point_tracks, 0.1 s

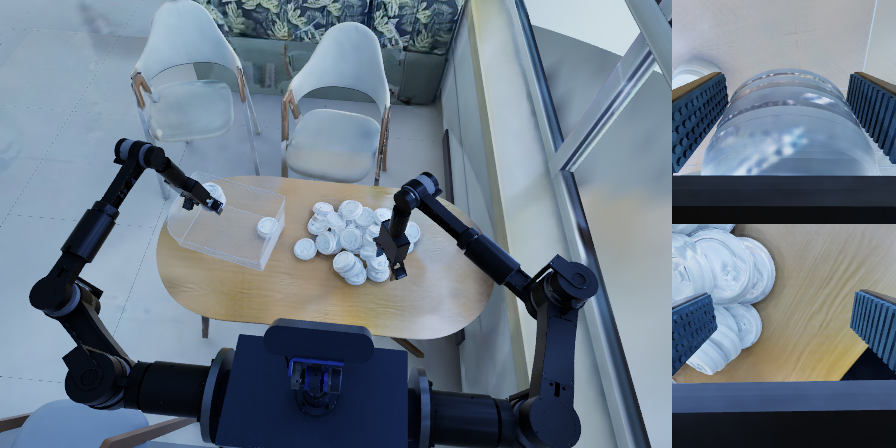R 157 134 1290, -3 55 84, 42 77 -49, 82. L -413 -55 1352, 10 31 94, -90 -38 22, 75. Camera 1296, 3 -54 -84
0: (391.7, 247.9, 1.190)
1: (378.7, 254.1, 1.315)
2: (394.3, 280.8, 1.265)
10: (193.6, 193.0, 1.239)
11: (197.2, 201.8, 1.363)
12: (221.5, 212.6, 1.342)

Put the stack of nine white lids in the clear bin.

0: (391.7, 247.9, 1.190)
1: (378.5, 253.8, 1.316)
2: (394.5, 281.2, 1.265)
10: (194.1, 201.7, 1.289)
11: (197.6, 210.3, 1.411)
12: (219.4, 218.4, 1.395)
